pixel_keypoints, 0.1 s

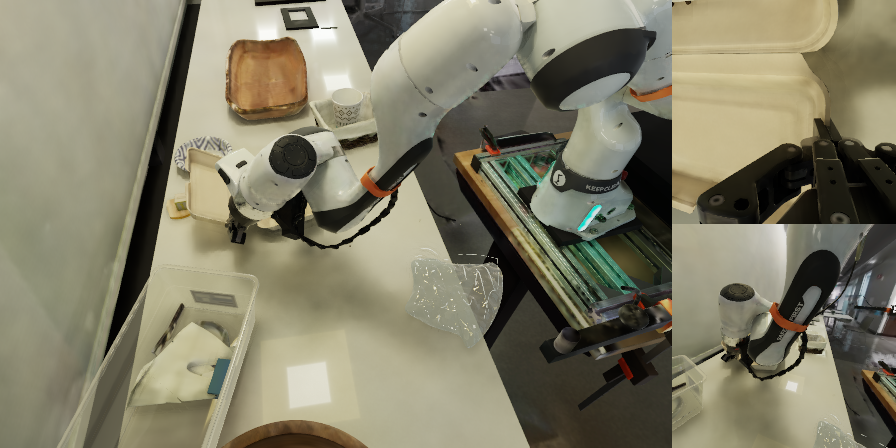R -228 0 861, -49 28 83, -3 94 -34, 2. Camera 716, 0 -66 -75

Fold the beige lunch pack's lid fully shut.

R423466497406489496404499499
